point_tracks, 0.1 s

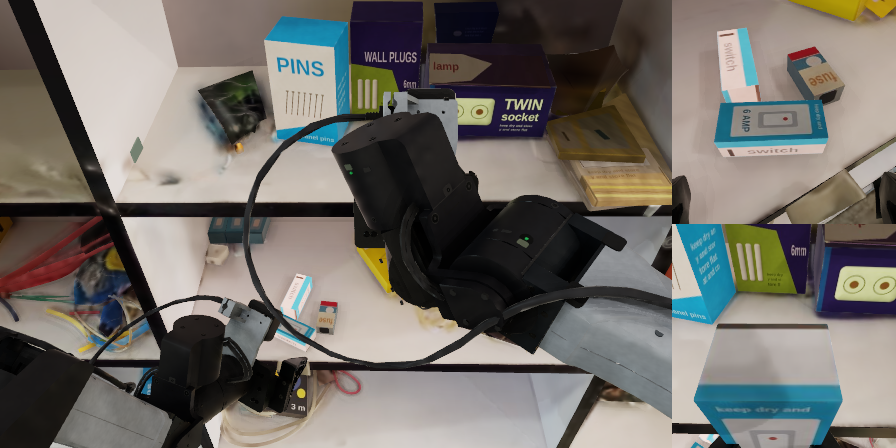R 68 -44 553, 3 -39 92, 100 -1 -3, 25. L -90 177 796, 46 -17 87, 86 34 -39, 92. Camera 728, -3 -70 -71
0: (419.2, 228.7, 0.443)
1: (382.9, 179.9, 0.554)
2: (428.6, 179.3, 0.553)
10: (217.6, 385.3, 0.691)
11: (305.5, 367.1, 0.774)
12: (240.9, 333.4, 0.817)

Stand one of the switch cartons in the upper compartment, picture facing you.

0: (416.3, 228.6, 0.455)
1: (393.6, 181.9, 0.566)
2: (413.6, 181.6, 0.566)
10: (221.1, 382.6, 0.698)
11: (307.0, 362.3, 0.782)
12: (241.4, 330.1, 0.823)
